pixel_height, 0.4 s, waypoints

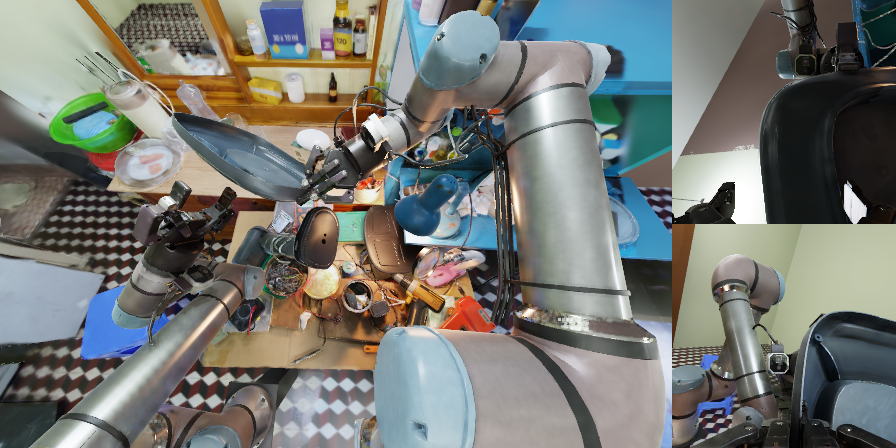R -72 314 197, -84 20 -51, -55 -28 79, 8. L -212 269 189, 61 -50 62, 20 85 49, 88. Camera 790, -1 91 41, 100 2 0

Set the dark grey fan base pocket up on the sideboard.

R301197475500500500492 L220179520492498489500
